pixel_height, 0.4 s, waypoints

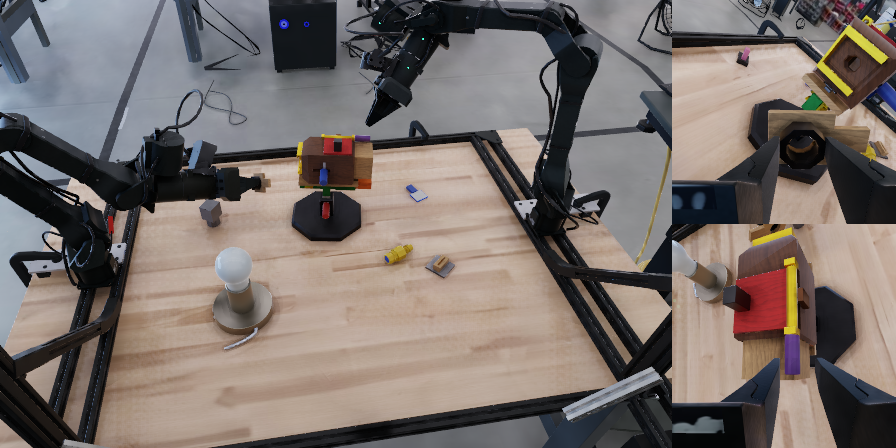R 70 498 833, -55 77 -33, 1 40 92, 22. L -178 598 756, 82 31 48, 57 -51 -65, 28. Camera 726, 0 69 73, 100 0 0

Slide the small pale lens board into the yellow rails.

R371121227500500500501 L266183147537538491472
